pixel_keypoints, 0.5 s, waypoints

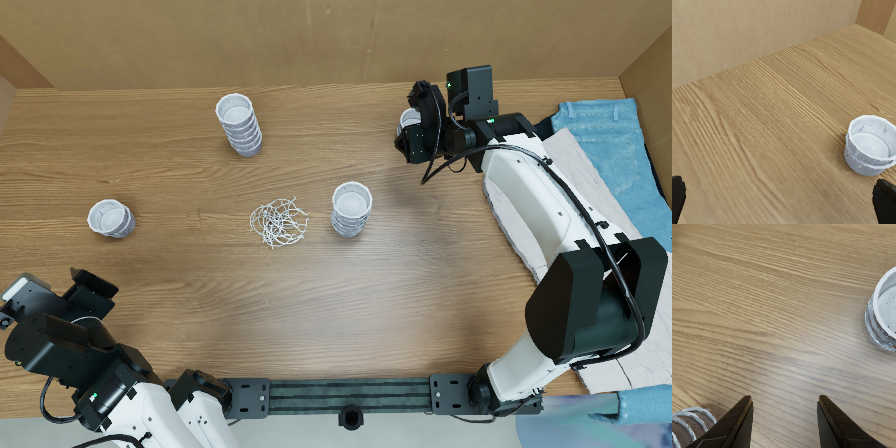R 137 -162 724, -43 -16 89, 88 -31 37, 31. L -456 116 596, -75 -39 54, 59 -76 28, 91. Camera 801, 1 -33 -94

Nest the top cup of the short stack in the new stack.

R631331563590328568614337557 L248666501248564503192650500
